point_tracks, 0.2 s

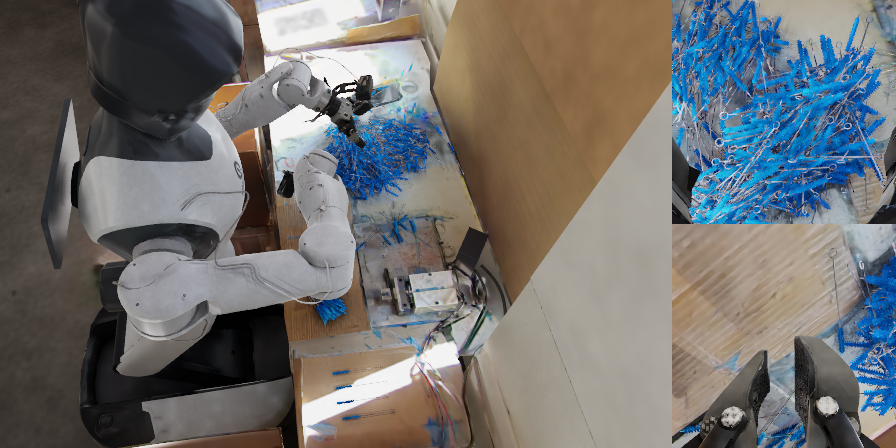R -20 -63 1389, 9 21 97, 37 -92 17, 15. L 88 -267 1386, 80 41 44, -14 84 -53, 120. Camera 1202, 0 -55 -84
0: (324.2, 189.7, 1.272)
1: (326.6, 207.3, 1.386)
2: (331.1, 196.1, 1.392)
10: (333.1, 106.9, 1.334)
11: (364.9, 147.6, 1.349)
12: (370.0, 110.9, 1.424)

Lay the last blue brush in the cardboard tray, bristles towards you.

0: (323.6, 180.4, 1.310)
1: (327.8, 196.4, 1.426)
2: (329.8, 184.9, 1.431)
